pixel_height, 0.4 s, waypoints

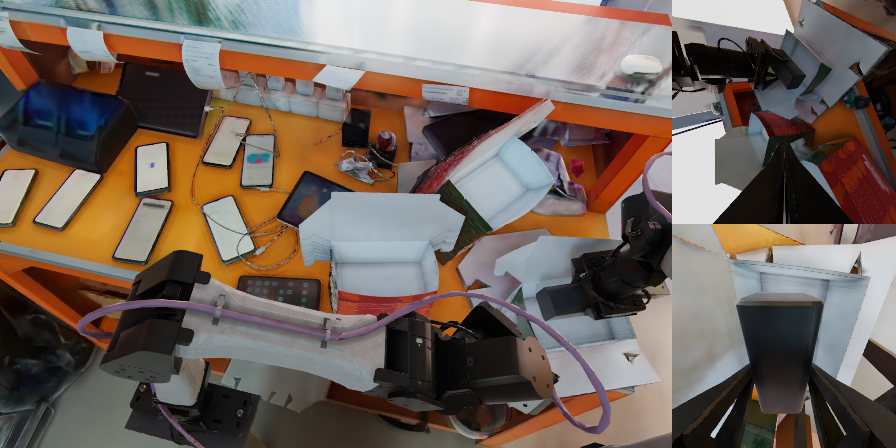R 438 694 315, 2 99 15, 13 14 -98, 53. L 228 567 216, 62 53 57, -41 85 -35, 0. Camera 812, 0 83 56, 100 0 0

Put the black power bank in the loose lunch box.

R578307087492501497459
